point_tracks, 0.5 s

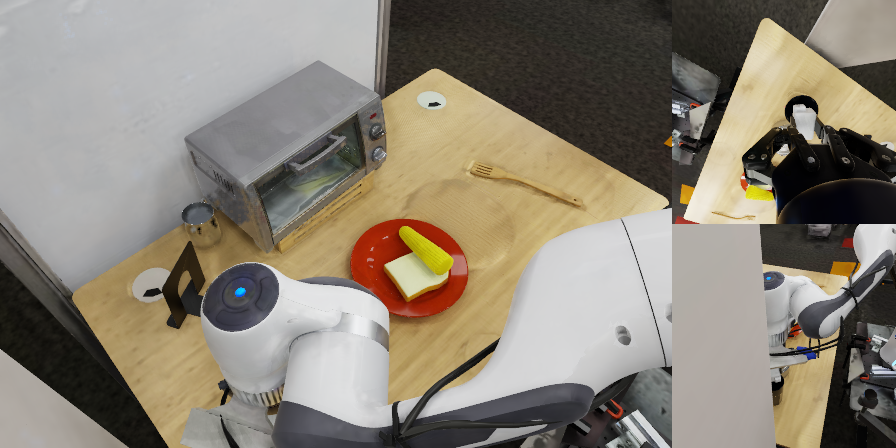R -83 273 692, -1 62 79, -95 -24 18, 37. Camera 902, 0 -62 -78
0: (270.0, 384.1, 0.597)
1: (297.0, 419.7, 0.687)
2: (260.3, 407.4, 0.697)

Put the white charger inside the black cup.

0: (268.6, 382.6, 0.600)
1: (283.8, 415.0, 0.692)
2: (270.9, 410.7, 0.696)
